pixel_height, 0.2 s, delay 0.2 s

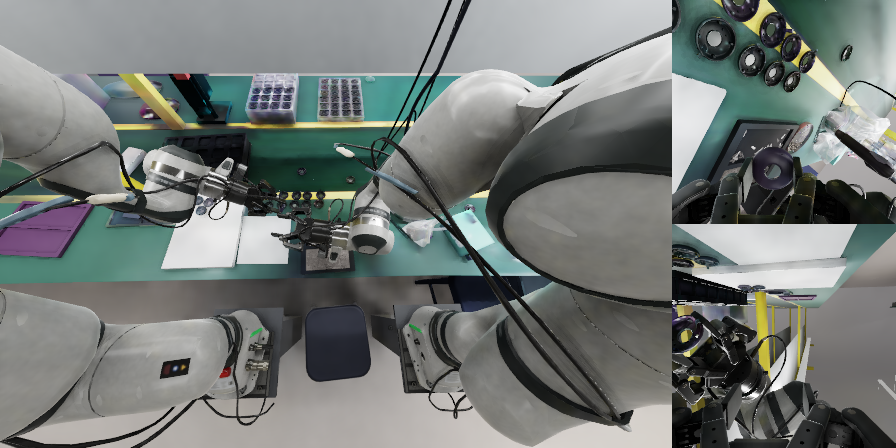R -180 540 236, -99 0 16, -16 -1 -99, 62. L -195 592 331, 82 57 -5, 51 -68 52, 42. Camera 718, 1 91 41, 100 -1 0

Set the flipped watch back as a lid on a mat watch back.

R277225178500500500501 L291203097487488546483
